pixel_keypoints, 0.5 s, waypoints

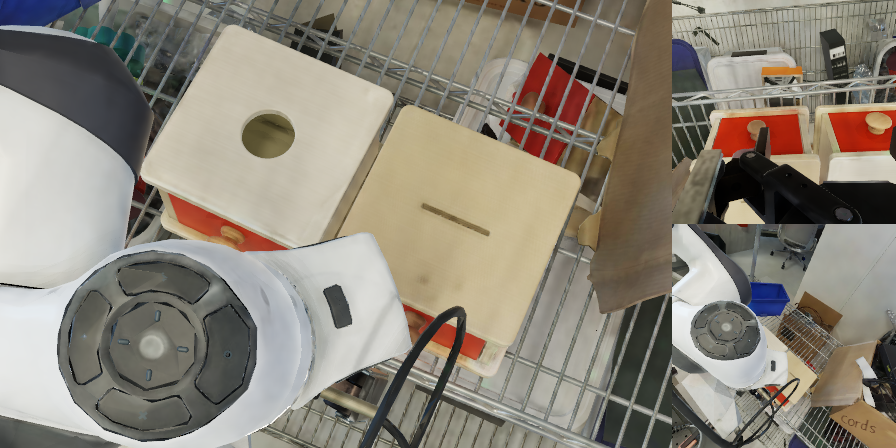R -37 81 742, 8 11 99, -89 -44 12, 88. Camera 888, 0 -36 -93

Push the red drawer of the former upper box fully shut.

R417678502514733502378631502
